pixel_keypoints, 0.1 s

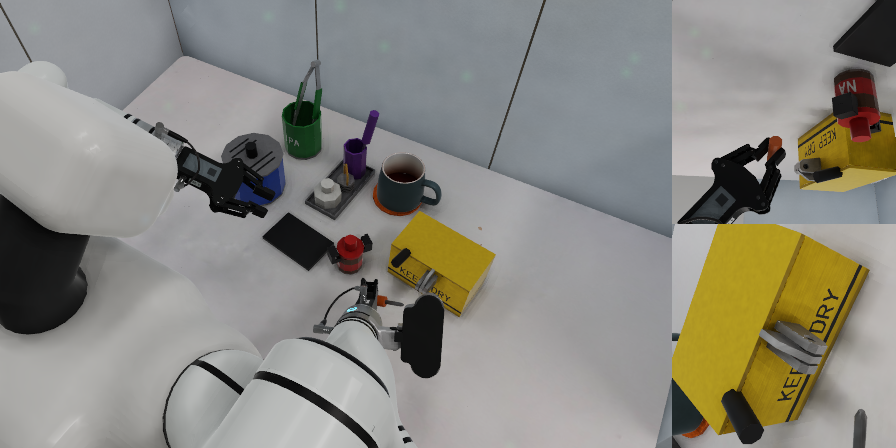R 56 119 860, 17 -10 98, -6 99 11, 16. L -109 -33 810, 88 43 19, 27 -78 56, 27. Camera 835, 0 -59 -81

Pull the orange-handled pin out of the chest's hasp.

R539635492541611497542630492 L352412500432451498422484502
